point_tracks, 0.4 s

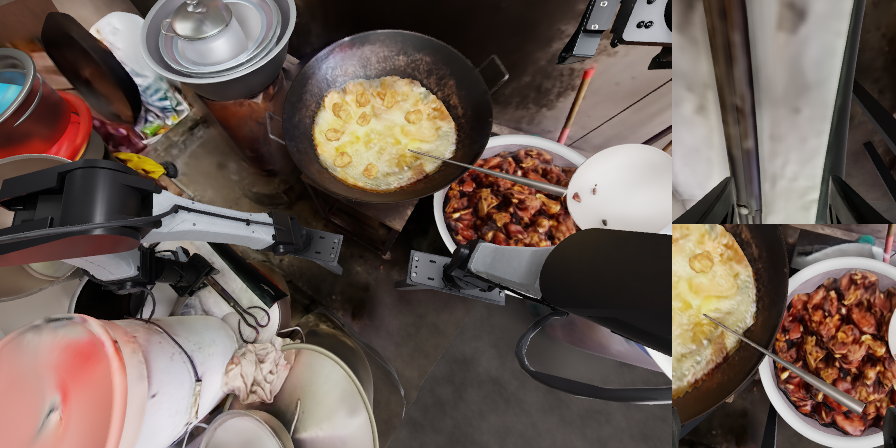R 352 -214 276, 25 -19 95, 95 22 -20, 98. L -382 162 660, 11 33 94, 60 -77 20, 46. Camera 798, -12 -29 -95
0: (767.3, -32.3, 0.163)
1: (559.0, 52.2, 0.289)
2: (672.2, 58.3, 0.264)
10: (178.7, 272.9, 0.547)
11: (217.6, 268.7, 0.666)
12: (202.0, 286.5, 0.653)

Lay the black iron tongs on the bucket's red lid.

0: (767.5, -32.5, 0.162)
1: (559.1, 52.1, 0.288)
2: (672.3, 58.2, 0.264)
10: (179.2, 275.2, 0.555)
11: (217.5, 270.7, 0.674)
12: (202.2, 288.3, 0.661)
